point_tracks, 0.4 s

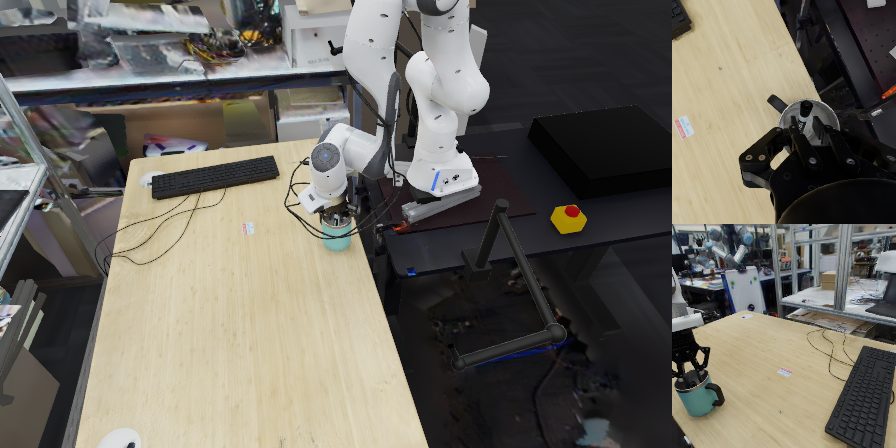R 1 -21 1351, 8 38 92, 97 17 -15, 30. Camera 1050, 0 -70 -71
0: (333.0, 199.6, 1.241)
1: (328.1, 215.5, 1.355)
2: (344.5, 218.4, 1.348)

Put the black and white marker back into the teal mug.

0: (332.2, 178.9, 1.169)
1: (320.6, 196.4, 1.287)
2: (351.6, 201.3, 1.273)
